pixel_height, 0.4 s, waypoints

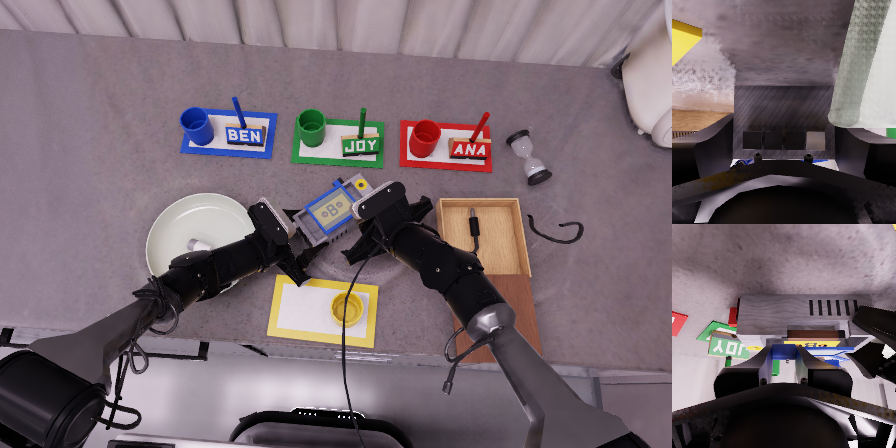R 56 680 273, -42 68 60, -82 1 -58, 22. L -44 730 261, 70 50 50, -58 0 81, 70. Camera 762, 1 94 35, 100 -1 0

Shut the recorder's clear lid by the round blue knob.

R366222062496500498478 L309232032500500500459
